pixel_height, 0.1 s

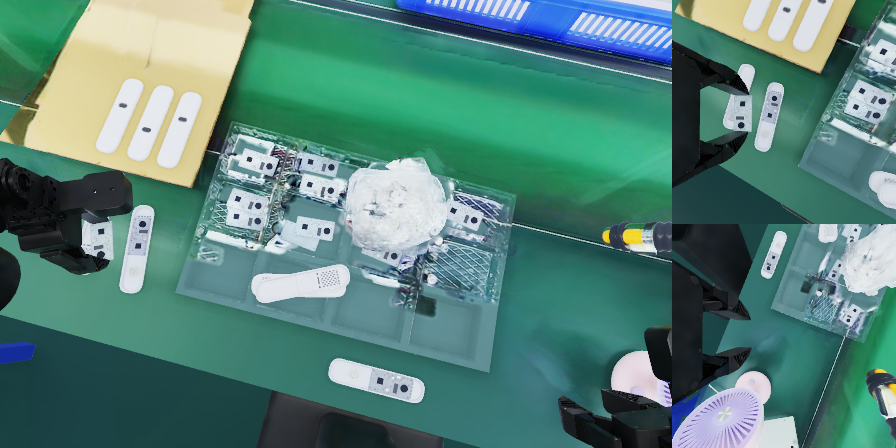R 323 558 -78, -2 98 17, 99 0 13, 49. L -371 643 153, 0 100 0, 18 0 -98, 64. Camera 692, 1 96 27, 100 -1 0

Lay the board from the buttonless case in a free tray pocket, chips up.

R588405134500500500501 L118245051500483500487
